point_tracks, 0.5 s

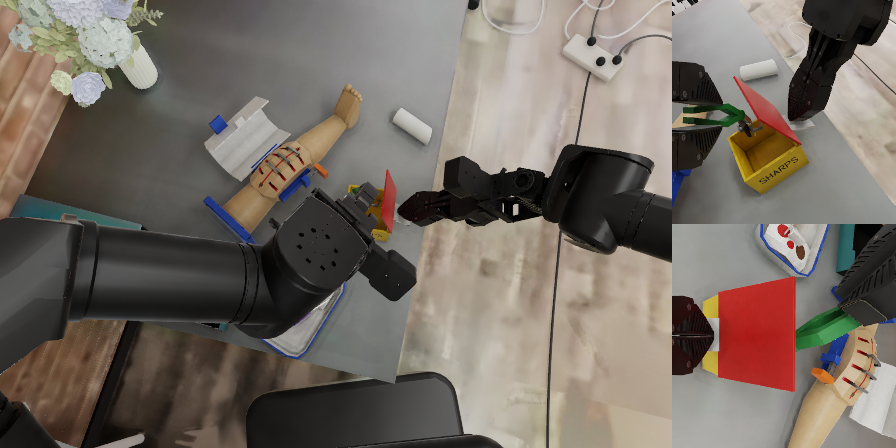R 134 -23 879, -64 13 76, 15 -95 29, 0. L 39 -40 764, 20 -33 92, -64 67 38, 20. Camera 901, 0 -29 -96
0: (461.0, 200.9, 0.788)
1: (406.8, 216.8, 0.876)
2: (407.8, 206.9, 0.882)
10: (346.1, 223.1, 0.653)
11: (351.7, 207.5, 0.772)
12: (367.6, 190.8, 0.757)

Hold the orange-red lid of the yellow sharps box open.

0: (461.0, 201.8, 0.790)
1: (407.0, 218.0, 0.878)
2: (408.0, 208.0, 0.884)
10: (346.0, 228.6, 0.660)
11: (356.4, 209.0, 0.775)
12: (364.7, 200.9, 0.767)
